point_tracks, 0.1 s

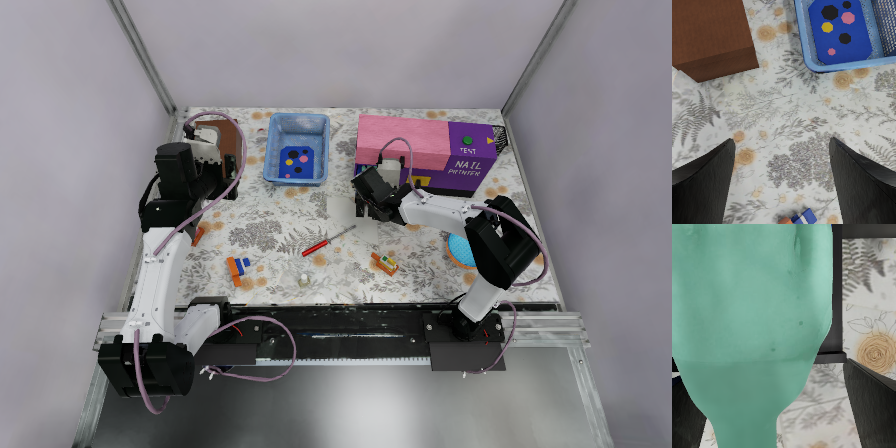R 130 -44 1020, 11 -24 96, 99 8 -10, 92. L -269 -109 844, 11 -52 85, 99 14 -4, 70. Camera 940, 2 -47 -88
0: (382.1, 217.9, 0.905)
1: (362.0, 207.2, 1.026)
2: (401.4, 210.0, 1.015)
10: (199.5, 201.4, 0.742)
11: (240.2, 180.1, 0.842)
12: (202.9, 175.0, 0.846)

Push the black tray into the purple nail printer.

0: (378.8, 205.2, 0.907)
1: (356.3, 193.4, 1.023)
2: (395.7, 196.9, 1.021)
10: (199.5, 201.4, 0.742)
11: (240.3, 180.0, 0.842)
12: (202.9, 175.0, 0.845)
